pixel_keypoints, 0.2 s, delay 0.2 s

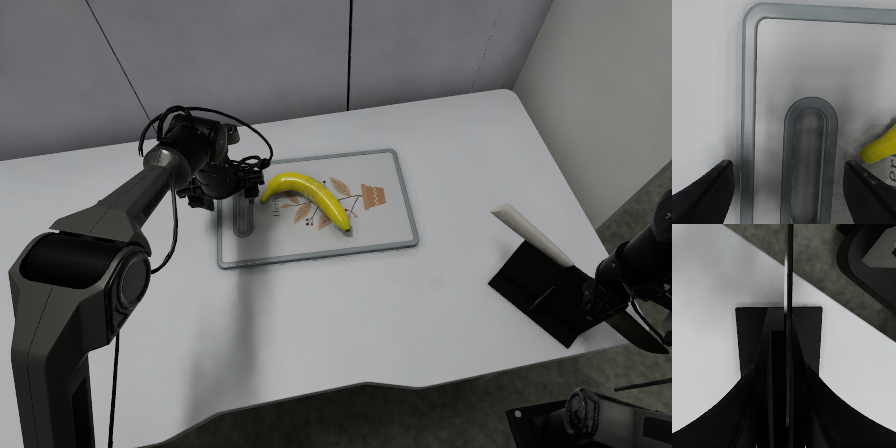R 386 115 631, 6 56 83, -72 60 -35, 20. L -194 -45 785, 1 34 94, 98 -17 5, 67. Camera 700, 0 -50 -87

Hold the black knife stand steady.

R801557500762608495755622505 L386401386442425399390448417
